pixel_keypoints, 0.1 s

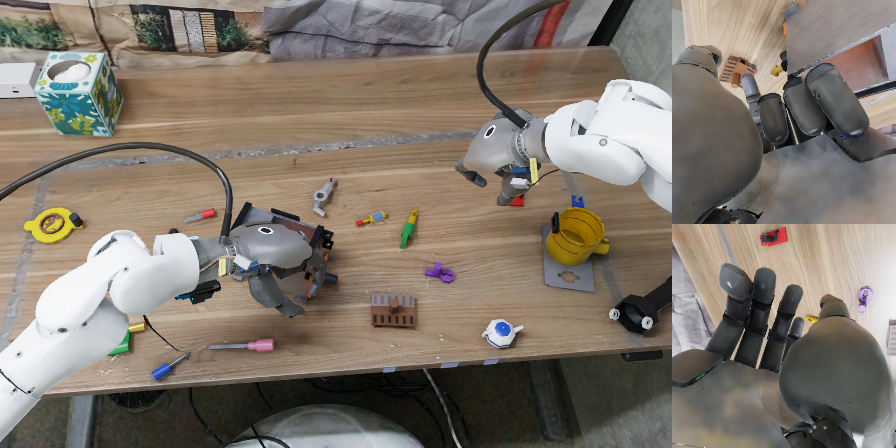R 231 -49 827, -4 64 76, -49 -68 55, 30, tips -72 143 235, -73 183 232, -92 134 186, -105 129 162, -107 127 139. L -45 113 831, 16 67 73, 44 -71 55, 26, tips -71 143 219, -69 180 219, -36 153 135, -15 154 131, 1 157 123. Camera 876, 0 -55 -84

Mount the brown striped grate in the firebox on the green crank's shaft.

R679357500667470499644434502t500500500i500500500 L434543503463599503448639499t500501500i500499500
